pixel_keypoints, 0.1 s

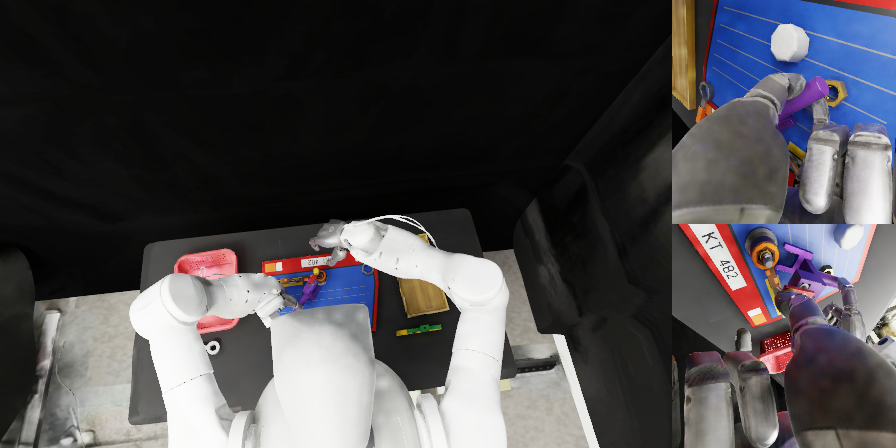R -35 95 1208, -13 51 85, 60 73 -34, 41, tips -52 -69 198, -49 -121 198, -26 -77 96, -8 -80 90, 10 -87 79. L -121 271 1241, 61 63 48, -60 -3 80, 15, tips -44 83 191, -44 108 192, -25 79 99, -6 81 93, 14 87 83. Camera 1295, -1 -43 -90

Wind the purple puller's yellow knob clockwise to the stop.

R493518500484537499494555501t500501500 L437594501461625496464627506t500500500
